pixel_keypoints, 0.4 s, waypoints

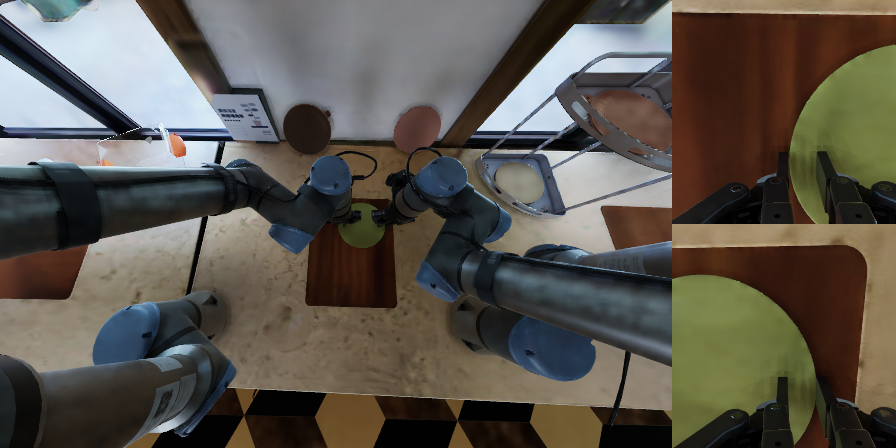R 158 -1 655, -14 28 95, 99 5 13, 21. L 14 -2 655, 8 29 95, 100 0 -8, 21. Camera 645, -1 -28 -96

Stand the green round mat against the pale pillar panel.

R563481500 L500480504510499502498499504
